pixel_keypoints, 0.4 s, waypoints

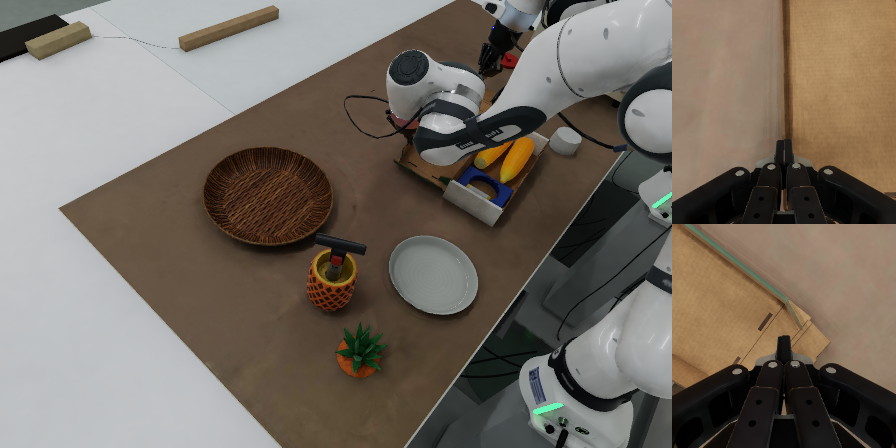R 404 -405 1250, -24 61 76, 0 -78 62, 0. L 190 -211 1111, 18 18 97, 78 58 -25, 3. Camera 761, 13 -60 -79

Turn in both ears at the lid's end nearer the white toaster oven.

R639228528622288527623281531 L571353512575384512570379510
